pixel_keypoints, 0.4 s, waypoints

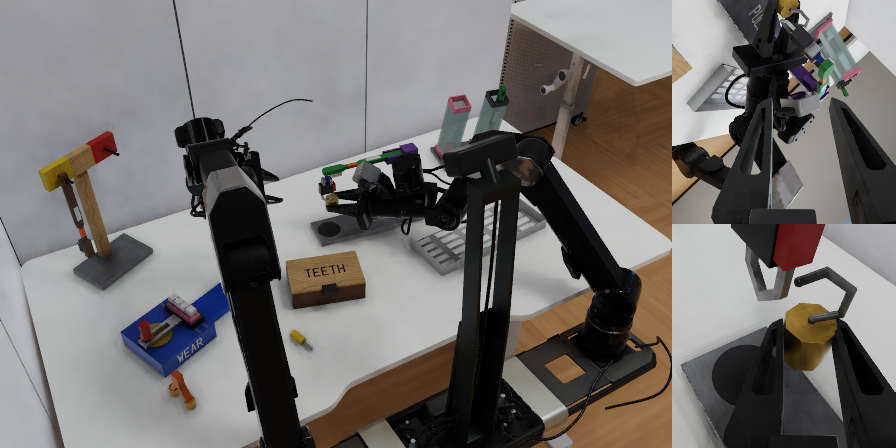R -3 -46 1383, -92 -4 38, 26 -78 56, 28. L -110 -62 1210, 52 5 85, -15 -98 15, 35. Camera 922, -1 -76 -65

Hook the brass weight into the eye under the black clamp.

R554468498495475500501456494 L396438500437424500442473500
